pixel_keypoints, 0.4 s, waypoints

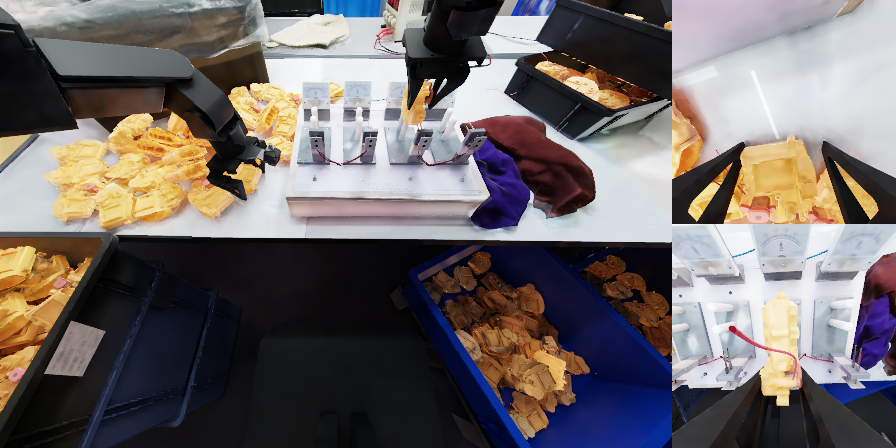R 148 -214 372, 2 37 93, 100 0 -2, 34. L -200 -99 505, 10 55 83, -28 81 -51, 87. Base. Camera 935, 0 -50 -86

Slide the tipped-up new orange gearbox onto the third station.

R608217575570334553589332554 L389363482404460481427408489 B500500500
